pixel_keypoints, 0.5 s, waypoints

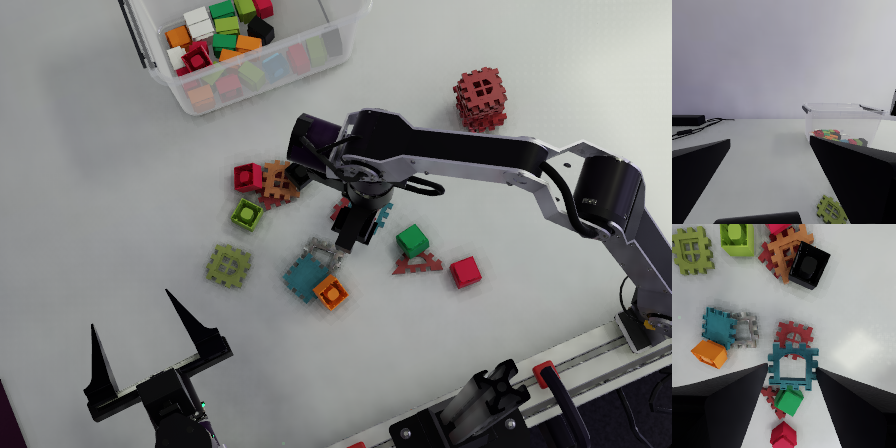R 44 -20 1379, 1 27 96, 41 -88 24, 52. L -229 105 1202, -45 -84 31, 89 -43 14, 88. Camera 1381, 0 -27 -96

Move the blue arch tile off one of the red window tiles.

R567372531560445530562388527
